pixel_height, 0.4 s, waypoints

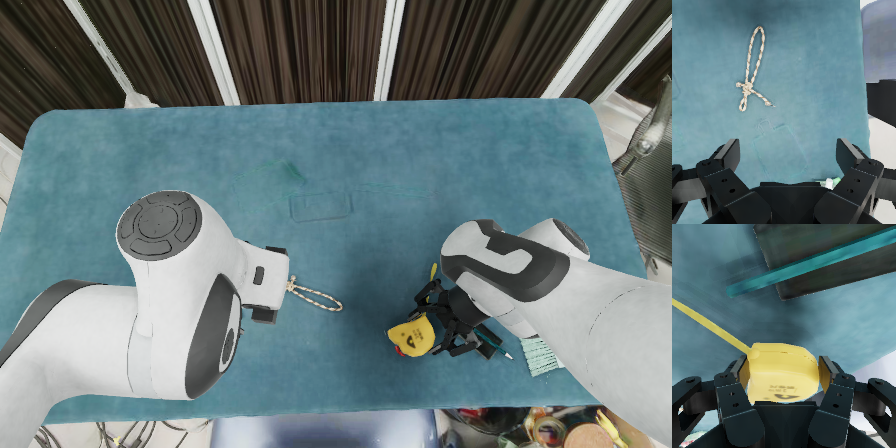R 174 833 102, -50 81 -31, 50 -2 -87, 59. L -140 656 127, 1 100 0, -13 0 -99, 85. Camera 878, 0 93 36, 100 0 0

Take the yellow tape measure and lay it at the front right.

R420328024501502502460 L241301224501499502499
